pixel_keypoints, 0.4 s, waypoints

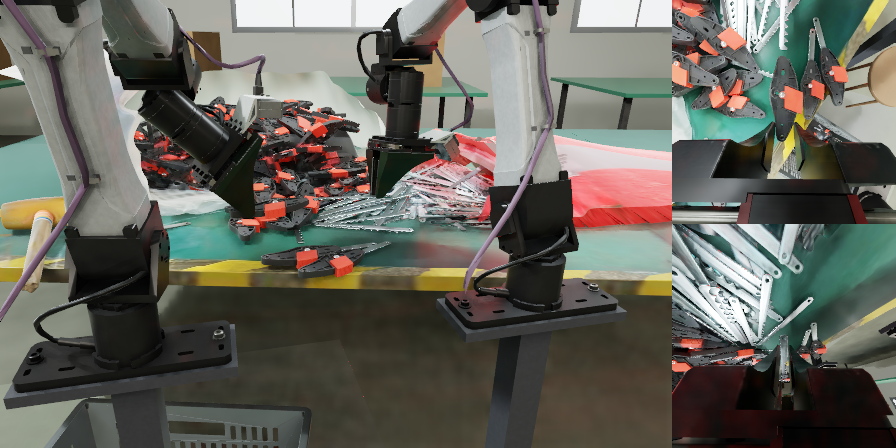R 75 -58 842, -5 97 24, 47 24 -85, 12. L -133 -29 730, 62 54 57, 49 30 -82, 29. Camera 316, 0 -93 -36

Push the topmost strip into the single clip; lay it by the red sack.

R546345498538451493544455505 L346396499413474515409468483
